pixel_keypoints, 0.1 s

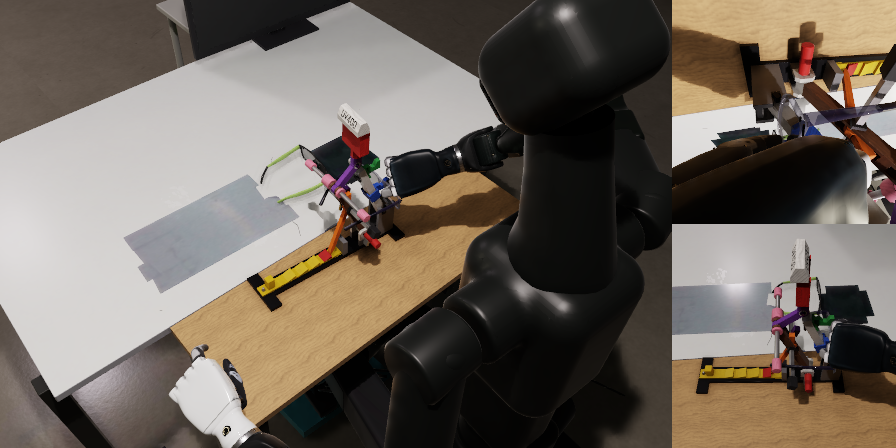R 103 -68 1300, -42 36 83, -78 32 -53, 4, tips -30 94 167, -32 126 174, -33 99 117, -52 101 114, -69 103 109. L -192 209 1017, -13 -31 94, -73 -61 -30, 31, tips -7 85 173, -7 137 185, 6 98 122, 25 101 123, 44 103 122. Camera 1054, 0 -68 -74

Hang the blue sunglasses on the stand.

R581414503553450501547454504t500500500i500500500m500500500 L377759500367681499394709500t500500500i500500500
